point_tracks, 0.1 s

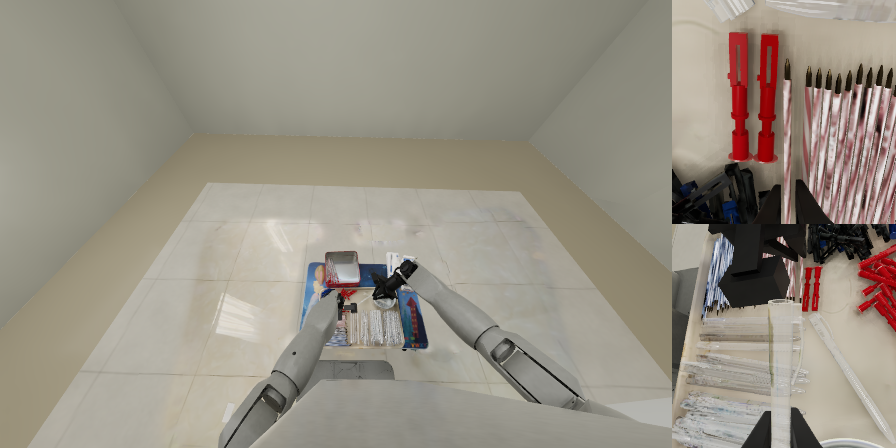R 180 337 868, -64 68 35, -7 -51 86, 9. L -6 443 936, 0 61 79, 3 79 -61, 7. Base. Camera 1029, 0 -60 -80
0: (394.5, 282.2, 0.826)
1: (375.7, 299.7, 0.856)
2: (374.1, 294.4, 0.881)
10: (334.7, 306.7, 0.841)
11: (334.9, 316.0, 0.928)
12: (334.8, 310.0, 0.945)
base: (0.000, 0.000, 0.000)

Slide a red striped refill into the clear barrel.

0: (394.4, 282.2, 0.826)
1: (375.5, 298.9, 0.860)
2: (374.4, 295.2, 0.877)
10: (335.0, 305.9, 0.844)
11: (335.2, 315.0, 0.931)
12: (335.0, 309.3, 0.947)
